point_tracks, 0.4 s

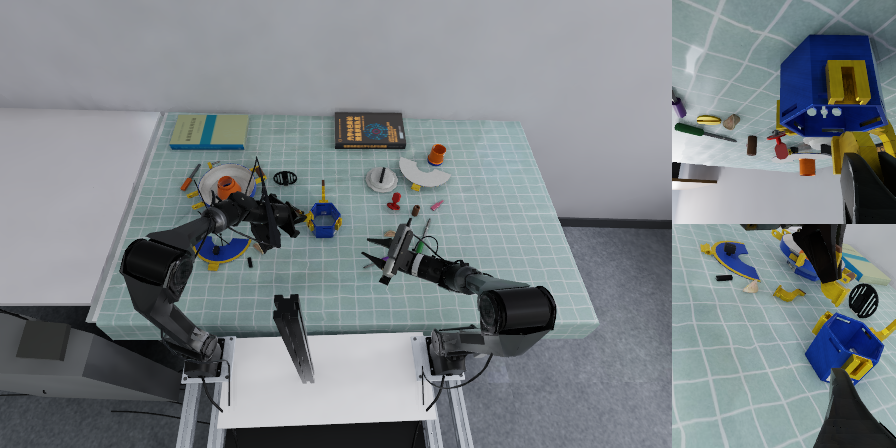R 87 63 917, -81 -28 51, 39 -91 12, 31. L -100 -20 998, 60 6 80, -51 -74 44, 9. Camera 968, 2 -52 -85
0: (412.6, 264.0, 0.856)
1: (365.9, 257.4, 0.914)
2: (373.4, 239.3, 0.921)
10: (268.2, 213.5, 0.903)
11: (298.1, 213.2, 1.005)
12: (302.9, 220.7, 0.992)

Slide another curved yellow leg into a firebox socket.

0: (412.6, 263.9, 0.856)
1: (365.9, 257.4, 0.914)
2: (373.4, 239.2, 0.921)
10: (268.5, 216.7, 0.917)
11: (298.0, 217.1, 1.018)
12: (301.4, 222.1, 1.009)
